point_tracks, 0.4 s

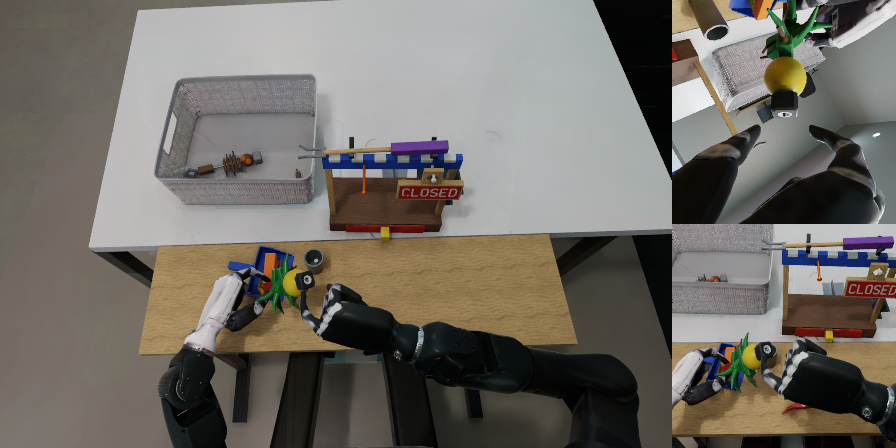R -28 106 673, -54 -53 66, -82 15 -55, 40, tips 2 85 168, 2 143 186, -10 96 122, -27 101 119, -48 106 117. L -124 118 806, 81 -12 57, -23 -97 13, 15, tips -4 107 162, -3 144 171, 7 109 114, 24 112 115, 42 111 114. Camera 862, -4 -45 -89
0: (362.1, 347.1, 0.594)
1: (333.7, 287.6, 0.689)
2: (301.4, 296.5, 0.656)
3: (0.002, 0.085, 0.168)
4: (0.002, 0.143, 0.186)
5: (-0.010, 0.096, 0.122)
6: (-0.027, 0.101, 0.119)
7: (-0.048, 0.106, 0.117)
10: (206.8, 301.2, 0.738)
11: (267.9, 278.0, 0.809)
12: (271.8, 296.4, 0.804)
13: (-0.004, 0.107, 0.162)
14: (-0.003, 0.144, 0.171)
15: (0.007, 0.109, 0.114)
16: (0.024, 0.112, 0.115)
17: (0.042, 0.111, 0.114)

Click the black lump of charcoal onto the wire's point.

0: (385.8, 331.4, 0.581)
1: (352.2, 289.6, 0.692)
2: (316.5, 292.0, 0.648)
3: (0.002, 0.084, 0.169)
4: (0.002, 0.145, 0.186)
10: (217.6, 298.4, 0.721)
11: (276.1, 277.4, 0.801)
12: (277.7, 288.0, 0.801)
